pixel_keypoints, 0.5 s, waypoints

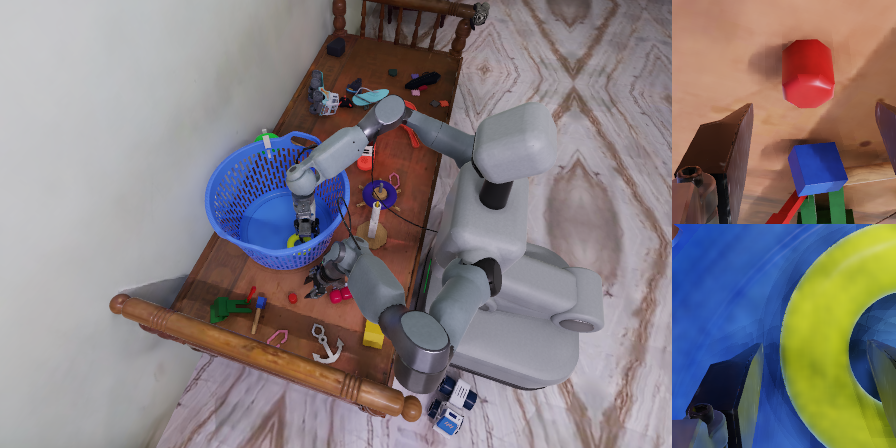R -104 70 1299, 3 72 69, -100 7 -4, 42. L -101 223 1141, -50 47 73, 7 86 -51, 48. Camera 1180, 0 -51 -86

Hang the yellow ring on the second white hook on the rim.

R470494500476527500470528501 L487581499470614500470585500
